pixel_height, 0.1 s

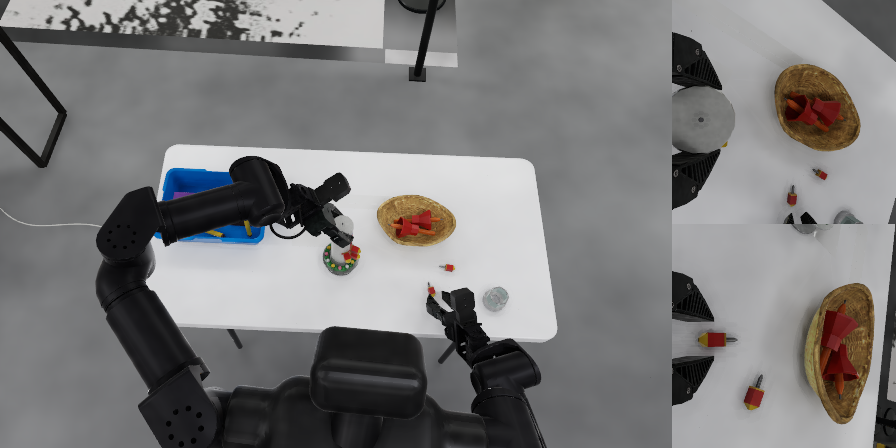R 303 1254 382, -18 71 68, 97 1 26, 33. L 34 1070 510, 46 87 18, 36 1 -93, 56. Camera 1298, 1 90 44, 100 -1 0

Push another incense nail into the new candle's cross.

R438298044500500500501 L344230227500500500487
